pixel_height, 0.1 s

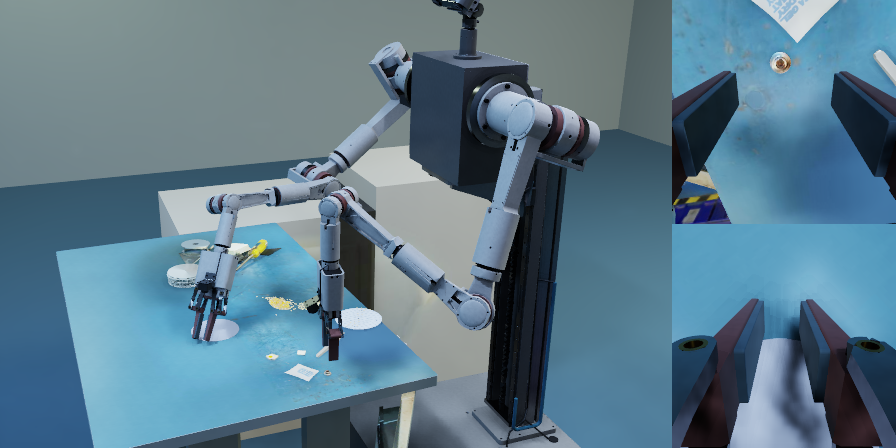R -309 861 1621, -19 83 -53, -94 0 34, 21. L -12 824 1483, 0 100 0, -21 0 98, 54. Camera 883, 0 34 94, 100 0 0

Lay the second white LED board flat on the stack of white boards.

R202336015500499500499 L330349059500500500501
